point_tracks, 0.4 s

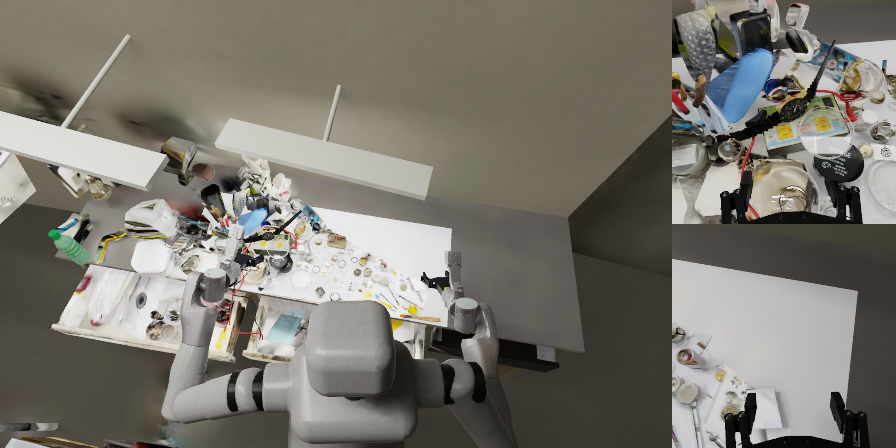R 340 174 1325, -8 -33 94, 100 -6 7, 70. L -295 102 1340, 19 -28 94, 97 22 -13, 70. Camera 1357, 0 -50 -87
0: (448.7, 292.7, 1.212)
1: (423.1, 276.2, 1.322)
2: (449.1, 274.3, 1.328)
10: (234.9, 267.4, 1.227)
11: (262.4, 256.9, 1.334)
12: (237.8, 250.8, 1.346)

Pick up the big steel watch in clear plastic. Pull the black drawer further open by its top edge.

0: (473.9, 319.9, 1.194)
1: (448.1, 303.8, 1.311)
2: (474.9, 304.3, 1.312)
10: (202.3, 258.5, 1.237)
11: (232.0, 255.4, 1.348)
12: (208.4, 248.4, 1.361)
